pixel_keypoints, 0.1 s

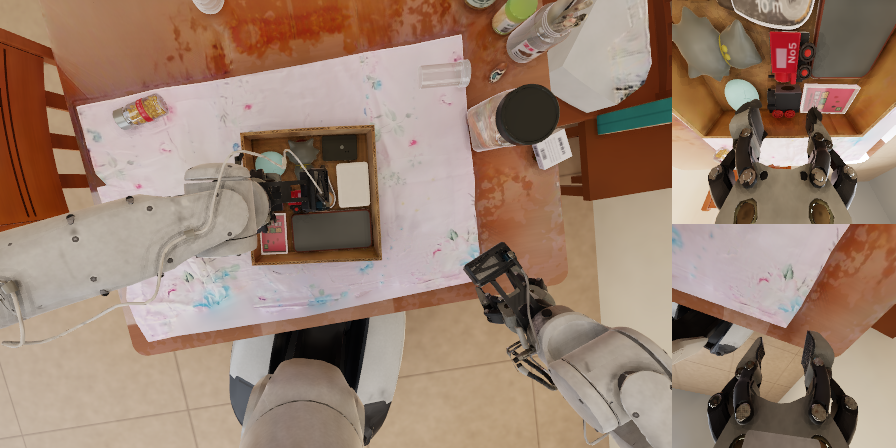R 284 106 610, -10 -27 96, 82 -56 -7, 53. L -128 -45 641, 3 -12 99, 7 99 12, 58. Camera 706, 0 13 -99

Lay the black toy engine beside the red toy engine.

R701641500640603500673572501 L391479427417501441413441441
